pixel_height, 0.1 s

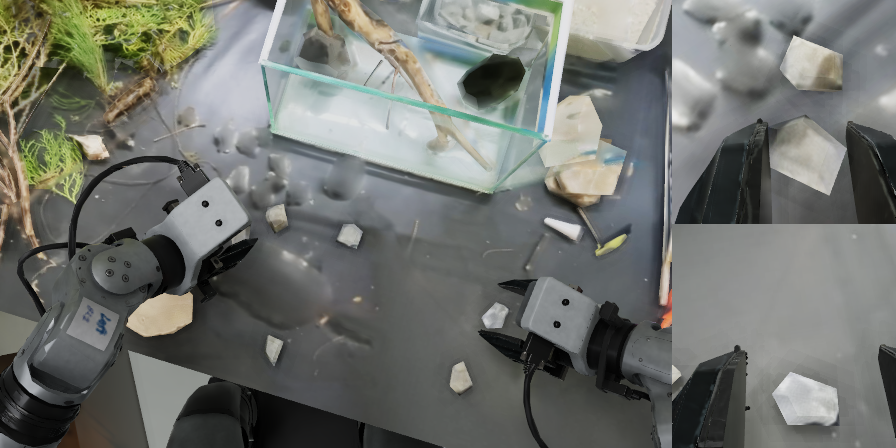R 198 667 37, -64 71 30, 41 0 91, 45. L -57 676 116, 57 72 40, 59 -2 -81, 25. Camera 713, 5 98 18, 100 -6 0

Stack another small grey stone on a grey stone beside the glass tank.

R508315047499501500501 L247228041501501499475
